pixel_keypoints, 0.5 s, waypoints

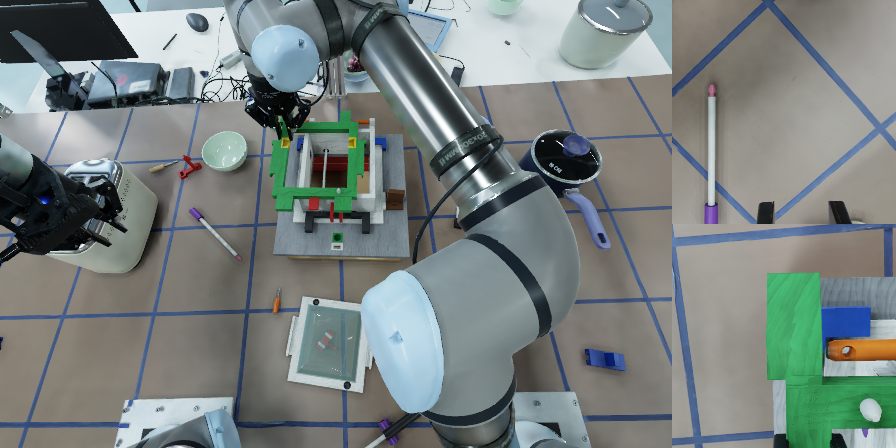R -113 -201 698, 3 43 90, 100 3 -5, 20. L -377 15 524, 5 41 91, -63 72 -29, 28. Camera 795, -6 -41 -91

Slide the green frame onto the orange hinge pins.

R441299500448365499457366500 L212461500265527501287500499
